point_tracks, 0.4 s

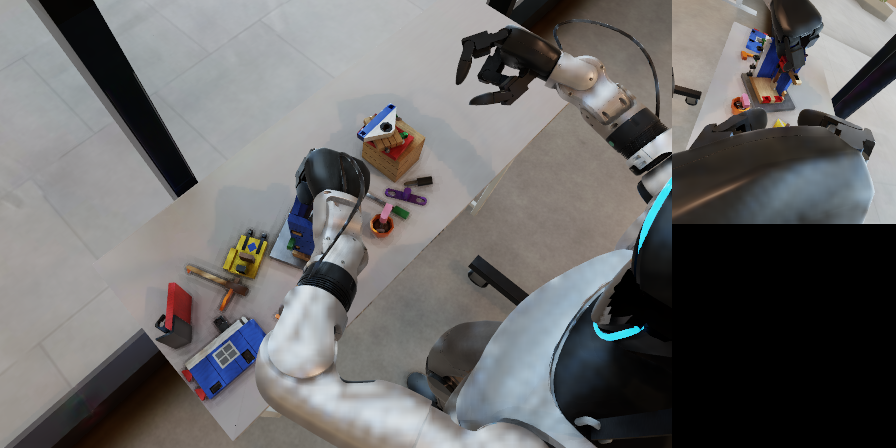R 191 -195 635, -78 61 16, -63 -77 -13, 28, tips -20 69 129, -21 103 123, -51 43 53. L -14 -36 663, -24 28 93, 38 -86 35, 26, tips 20 65 126, 16 92 124, 47 33 51. Camera 719, 0 -41 -91
0: (538.2, 33.3, 0.615)
1: (477.3, 102.7, 0.638)
2: (457.8, 75.9, 0.632)
3: (-0.020, 0.069, 0.129)
4: (-0.021, 0.103, 0.123)
5: (-0.051, 0.043, 0.053)
10: (348.4, 168.7, 0.551)
11: (332.8, 187.6, 0.671)
12: (321.2, 212.8, 0.654)
13: (0.020, 0.065, 0.126)
14: (0.016, 0.092, 0.124)
15: (0.047, 0.033, 0.051)

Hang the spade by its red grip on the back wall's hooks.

0: (538.3, 33.2, 0.615)
1: (478.5, 104.2, 0.638)
2: (456.6, 74.1, 0.631)
3: (-0.020, 0.070, 0.129)
4: (-0.021, 0.102, 0.123)
10: (348.2, 169.2, 0.552)
11: (335.8, 182.7, 0.675)
12: (318.3, 220.1, 0.651)
13: (0.021, 0.055, 0.128)
14: (0.017, 0.098, 0.126)
